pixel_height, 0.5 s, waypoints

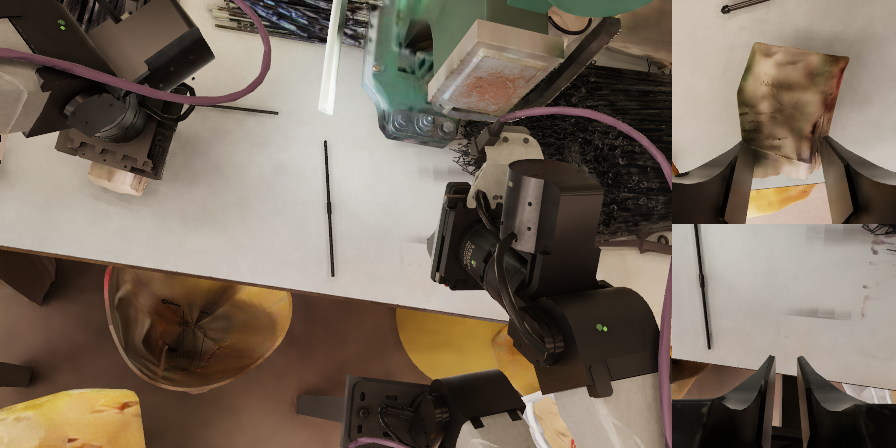R 269 595 156, -3 80 60, 100 -1 5, 17. L -72 656 246, 9 95 30, 97 -2 -24, 51. Camera 703, 23 94 26, 97 -24 0

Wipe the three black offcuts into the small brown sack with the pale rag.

R444242108500499500501 L114157042489502505460
